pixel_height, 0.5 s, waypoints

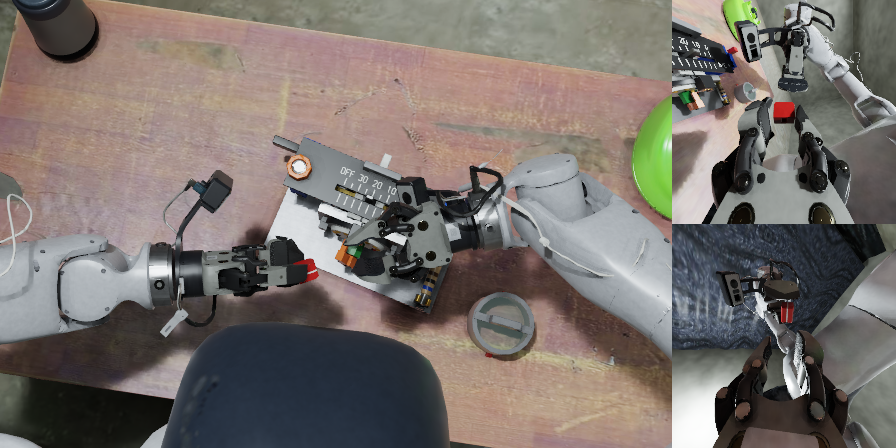R 23 1006 118, -96 10 -25, 27 42 -87, 32. L -48 1022 105, 99 8 7, 10 -93 -36, 29. Camera 1303, 0 99 15, 100 0 0

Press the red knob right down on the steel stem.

R355256296500500500501 L310264291506505495472
